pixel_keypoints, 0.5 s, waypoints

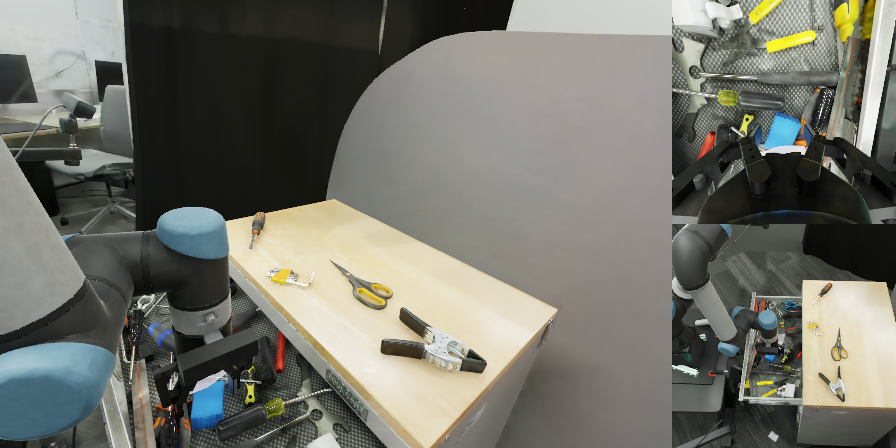R -195 266 509, -9 91 41, -79 18 -58, 64. Camera 390, 9 -91 -41

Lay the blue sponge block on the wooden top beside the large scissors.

R369678512399747508347786513
